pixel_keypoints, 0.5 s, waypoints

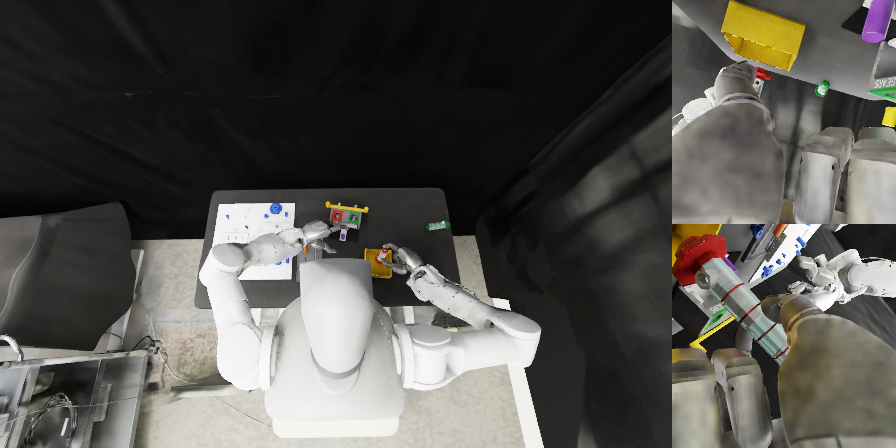R 196 131 1153, -80 3 60, -26 89 -38, 21, tips -39 -81 196, -38 -109 196, -19 -77 100, 0 -79 94, 19 -84 81. L 7 69 1202, 66 36 66, 47 -88 1, 95, tips -58 48 199, -60 159 197, -17 76 101, 2 78 95, 22 81 85. Camera 1268, -1 -37 -93

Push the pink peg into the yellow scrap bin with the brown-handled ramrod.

R574549500548544497547551504t500500500 L484536501506542513483561521
